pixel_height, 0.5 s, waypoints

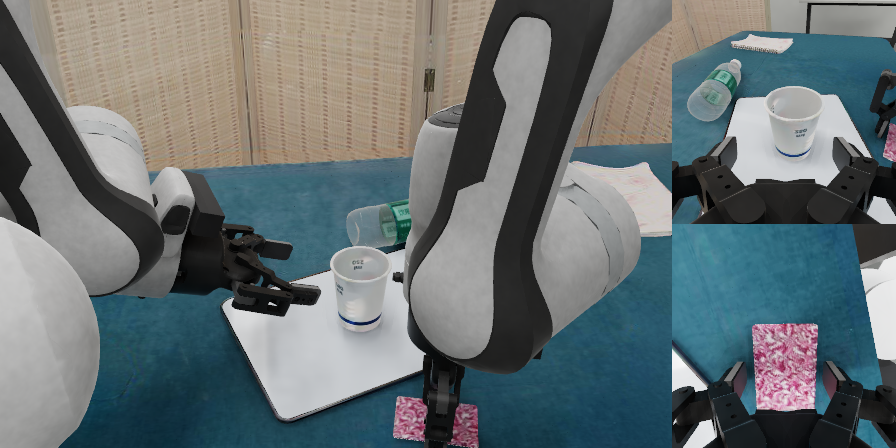R 105 507 446, 0 100 0, -17 0 -98, 67. L -44 430 586, 83 41 37, 40 2 -92, 85. Camera 522, 0 53 85, 100 0 0

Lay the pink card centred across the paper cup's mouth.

R437413014500500500499 L295272100498503499501
